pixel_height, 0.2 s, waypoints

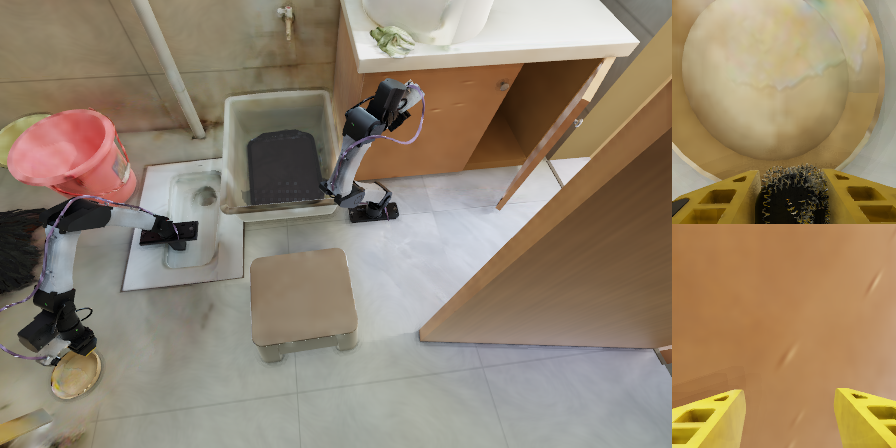R 196 687 821, 41 37 84, 65 52 -55, 46. L -779 1125 192, -14 92 -36, -92 2 39, 32. Camera 1164, 2 86 50, 100 -2 0

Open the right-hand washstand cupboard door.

R394106475500496497499 L071355066490498505495
